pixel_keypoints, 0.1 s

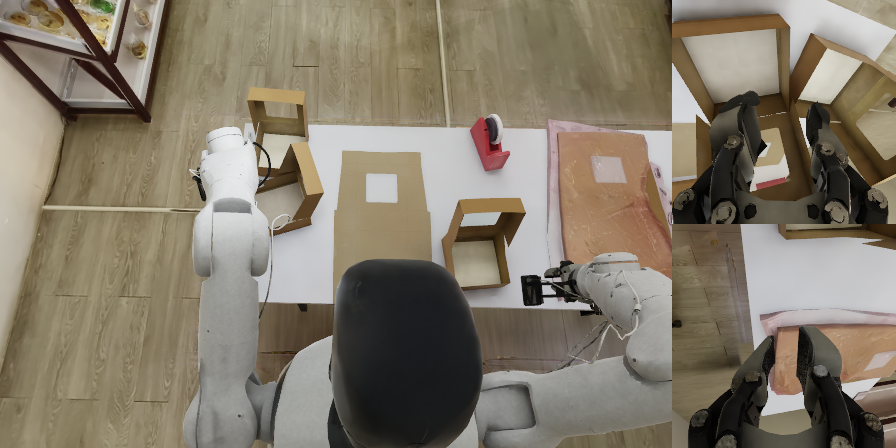R 539 142 1065, 0 14 99, -6 -99 14, 19. L -231 -128 1172, -1 9 100, -30 -95 8, 39. Camera 1252, 0 -33 -94

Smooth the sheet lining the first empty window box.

R732579518707592515705573515 L407415500412413500419447500
